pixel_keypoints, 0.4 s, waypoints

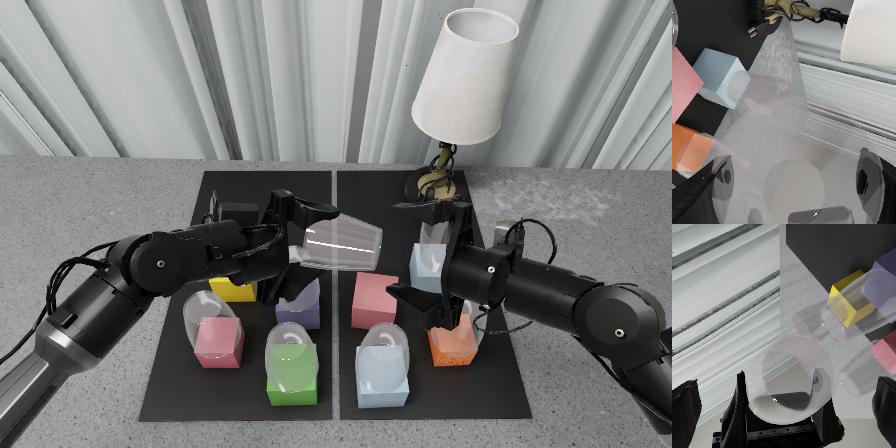R 79 32 521, -72 -22 66, -1 95 32, 99. L -19 20 545, 74 -15 65, 18 -89 -42, 74. Camera 699, 0 -63 -77

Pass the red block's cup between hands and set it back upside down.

R652584487558463477552607482 L394558498479472509478567489
